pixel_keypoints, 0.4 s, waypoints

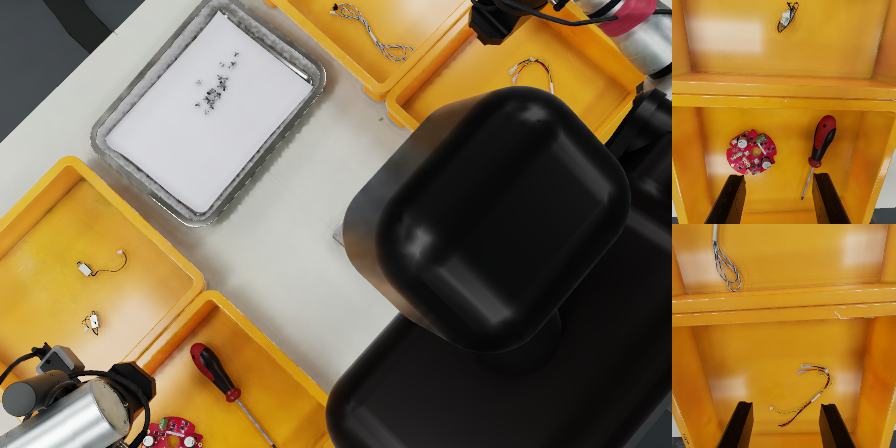R 241 -295 1063, -1 15 99, 74 -66 11, 48. L -283 237 966, -1 8 100, 64 -76 7, 48. Camera 1163, 0 -16 -99

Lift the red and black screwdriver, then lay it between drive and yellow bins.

L273787502310728502286797501
